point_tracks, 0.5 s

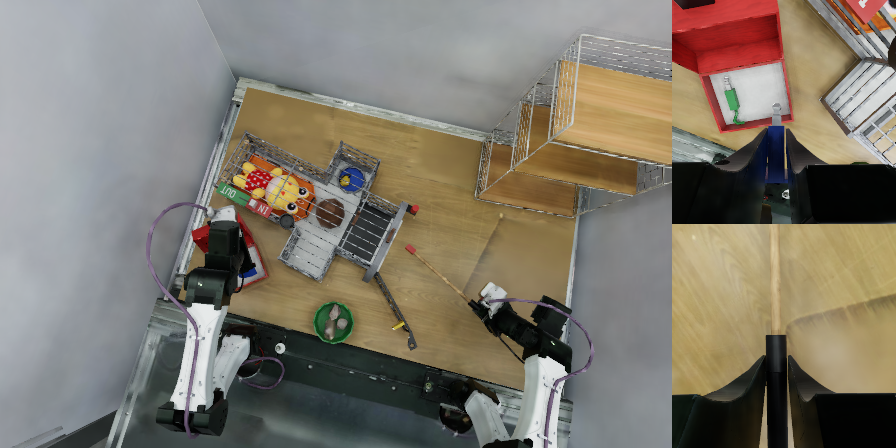R 383 227 1005, -49 -33 81, 69 -71 13, 18. L -238 80 949, -8 -28 96, 97 -23 2, 14. Camera 1117, 0 -19 -98
0: (517.7, 333.5, 0.908)
1: (473.8, 313.6, 1.002)
2: (482.9, 303.1, 1.007)
10: (234.1, 275.0, 0.835)
11: (248.9, 254.0, 0.950)
12: (235.9, 257.1, 0.949)

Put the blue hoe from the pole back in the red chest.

0: (514.8, 335.9, 0.915)
1: (472.5, 314.0, 1.009)
2: (477.1, 308.4, 1.012)
10: (238.3, 276.4, 0.897)
11: (243.9, 255.6, 1.009)
12: (236.9, 258.6, 1.008)
